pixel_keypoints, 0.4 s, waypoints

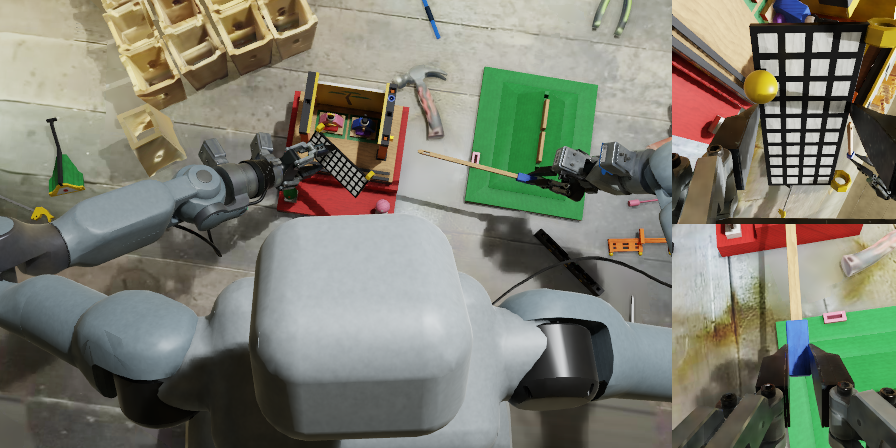R 377 -88 1385, -58 0 81, 25 -95 18, 14. L -20 -127 1385, 72 -26 64, 42 -56 -71, 58. Camera 1544, 0 -17 -99

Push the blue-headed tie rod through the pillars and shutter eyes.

R726393511673412510674397508 L467447518507384515504402497
